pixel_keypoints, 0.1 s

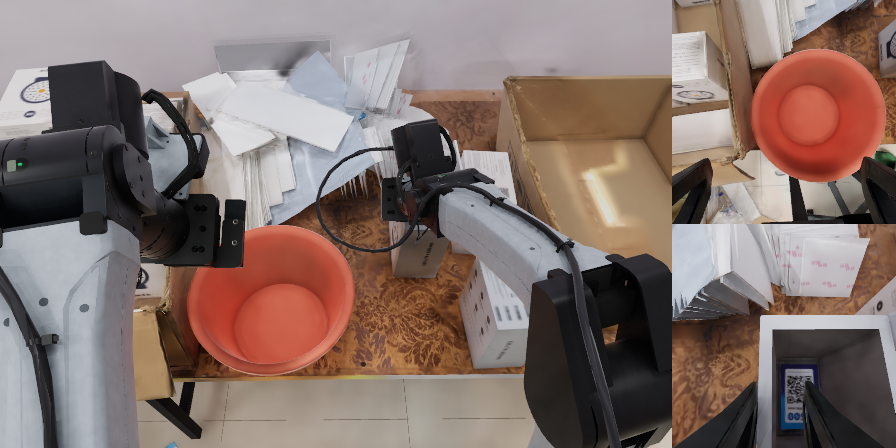R 121 -42 755, 1 -6 100, 100 0 -1, 32. L -161 19 494, 1 17 99, 100 1 -2, 98. Camera 720, 0 -60 -80

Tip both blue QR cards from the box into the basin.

R579469516554470514581470514 L309497500
